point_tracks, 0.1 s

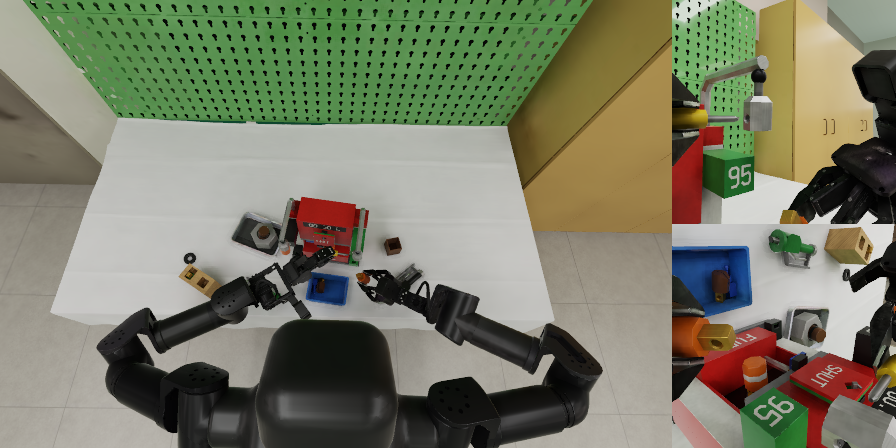R 91 173 1076, -68 -24 69, 44 -89 12, 28. L -18 83 984, 85 -48 22, 0 42 91, 15. Camera 1249, 2 -42 -91
0: (395.3, 293.3, 0.992)
1: (361.5, 285.8, 1.073)
2: (368.0, 272.0, 1.079)
10: (293.0, 274.0, 0.958)
11: (329.7, 254.8, 1.000)
12: (329.5, 250.7, 0.968)

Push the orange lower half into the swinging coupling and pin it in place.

0: (393.7, 294.8, 0.997)
1: (361.3, 279.2, 1.071)
2: (364.7, 273.8, 1.073)
10: (293.1, 274.1, 0.958)
11: (329.7, 254.0, 0.993)
12: (329.6, 251.7, 0.975)
